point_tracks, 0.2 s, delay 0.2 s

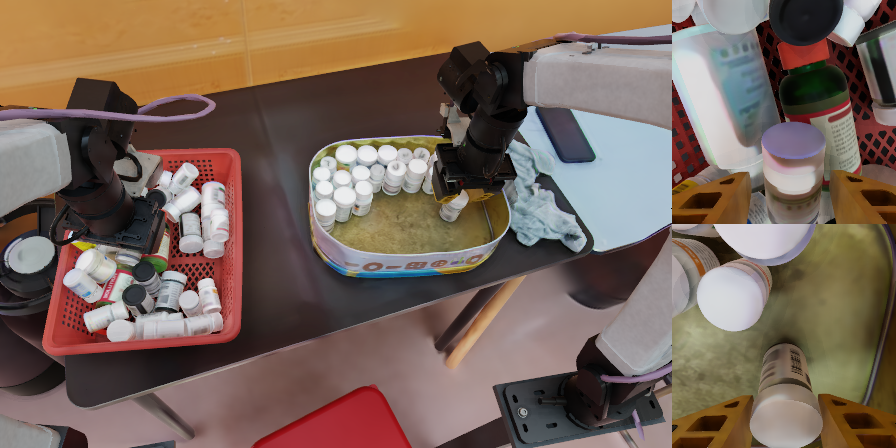R 188 -44 729, -8 52 85, 99 -6 13, 32. L -277 19 633, -14 37 92, 98 19 7, 40. Camera 640, 8 -52 -85
0: (484.8, 143.8, 0.628)
1: (441.6, 196.6, 0.726)
2: (473.8, 194.9, 0.733)
10: (100.6, 200.6, 0.523)
11: (151.6, 242.5, 0.635)
12: (106.4, 233.9, 0.631)

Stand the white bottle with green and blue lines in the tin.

0: (483.7, 145.3, 0.631)
1: (445.6, 198.2, 0.729)
2: (468.7, 196.9, 0.734)
10: (101.7, 206.3, 0.529)
11: (152.5, 248.6, 0.640)
12: (107.8, 239.5, 0.637)
